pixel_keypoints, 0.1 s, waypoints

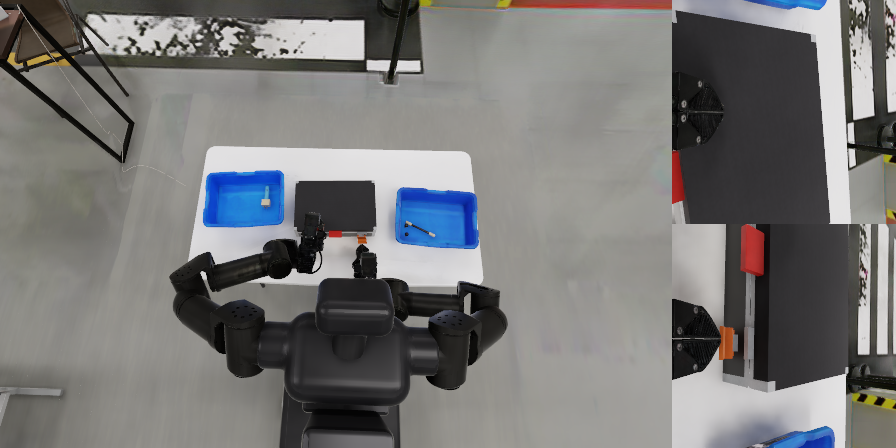R 99 94 1282, -2 -58 81, 100 -2 1, 0. L -66 -3 1276, 11 -45 89, 99 14 -5, 0. Camera 1330, 0 -32 -95

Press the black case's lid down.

R529571505524540506529539506 L477521503485498503480497503
